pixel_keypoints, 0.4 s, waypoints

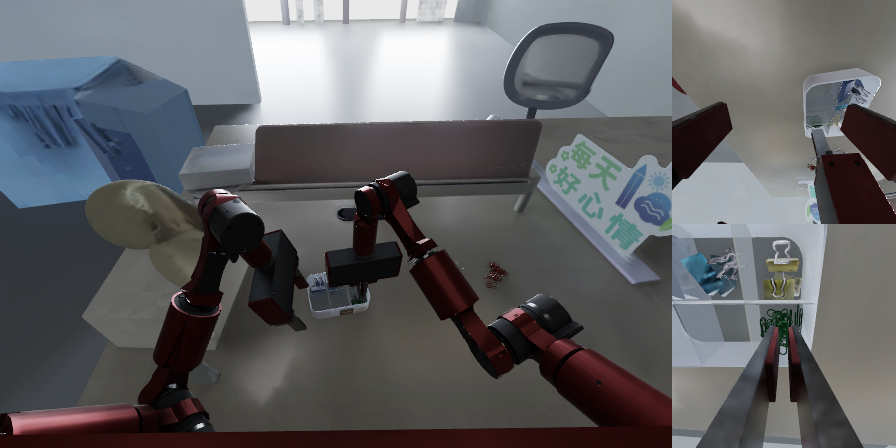R 60 166 776, 1 71 70, 98 -14 13, 7. L -74 168 668, 35 66 66, -1 -70 71, 92. Base. Head 0 45. Camera 717, -1 -71 -71

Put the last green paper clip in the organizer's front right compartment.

R526558505520606504528603503 L437571500466588497463655504 B500500500 E500499
